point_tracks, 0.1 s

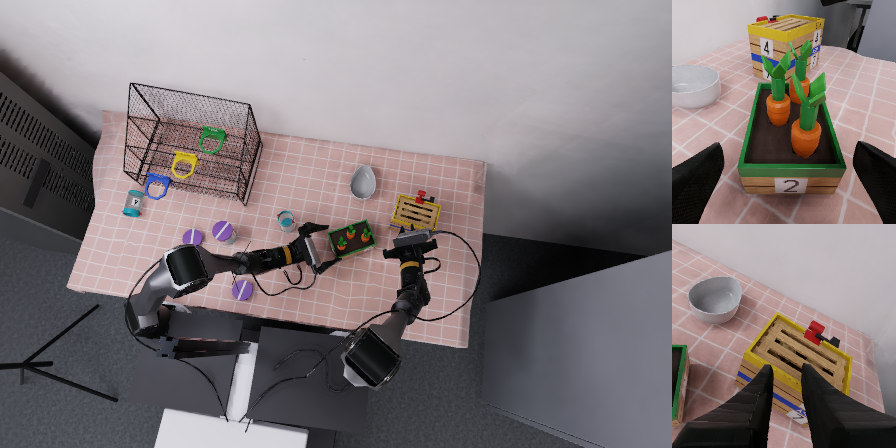R 200 17 1105, 7 -69 72, 93 -22 -30, 21. L -15 59 1184, 88 -21 43, 35 90 -28, 99. Camera 1212, 1 -29 -96
0: (410.9, 263.0, 1.018)
1: (400.8, 231.8, 1.111)
2: (415.4, 228.6, 1.099)
10: (293.5, 253.5, 1.132)
11: (337.9, 262.5, 1.167)
12: (324.1, 225.9, 1.200)

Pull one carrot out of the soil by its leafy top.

0: (404.2, 268.9, 1.023)
1: (389.1, 237.5, 1.113)
2: (403.1, 233.7, 1.106)
